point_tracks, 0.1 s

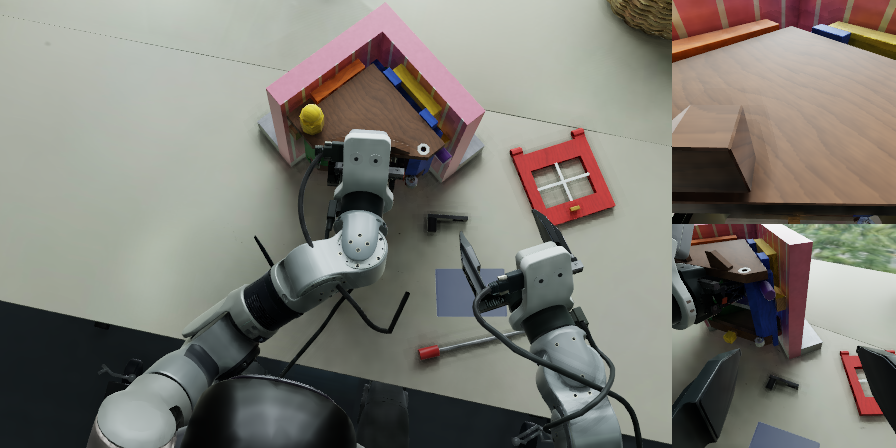R 180 6 790, -28 -82 51, 96 -29 7, 80. L 43 -120 853, 10 -87 48, 99 10 -3, 55. Camera 936, 0 -25 -97
0: (545.6, 326.5, 0.729)
1: (456.5, 242.8, 0.787)
2: (541.5, 216.9, 0.793)
10: (363.3, 210.0, 0.796)
11: (403.2, 125.8, 0.851)
12: (340.6, 119.7, 0.854)

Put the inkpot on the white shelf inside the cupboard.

0: (545.5, 326.5, 0.730)
1: (456.3, 242.8, 0.787)
2: (541.5, 216.9, 0.794)
10: (363.3, 211.5, 0.796)
11: (405.6, 127.8, 0.852)
12: (338.1, 121.1, 0.854)
